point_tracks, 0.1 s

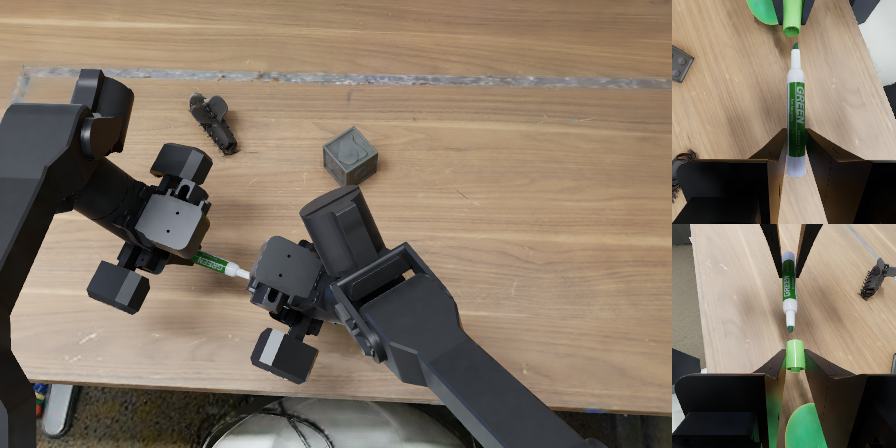R -65 69 711, -58 0 81, 37 -89 27, 13. L -171 31 730, 38 42 82, -38 88 -28, 14. Camera 758, -1 -44 -90
0: (341.2, 294.3, 0.614)
1: (272.9, 298.5, 0.707)
2: (284.5, 272.0, 0.716)
10: (120.2, 204.3, 0.631)
11: (182.3, 263.8, 0.725)
12: (195.1, 237.9, 0.735)

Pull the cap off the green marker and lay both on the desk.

0: (333.8, 287.0, 0.622)
1: (269.4, 287.0, 0.716)
2: (276.7, 271.3, 0.722)
10: (107.4, 208.0, 0.635)
11: (173.7, 262.1, 0.730)
12: (180.9, 246.6, 0.736)
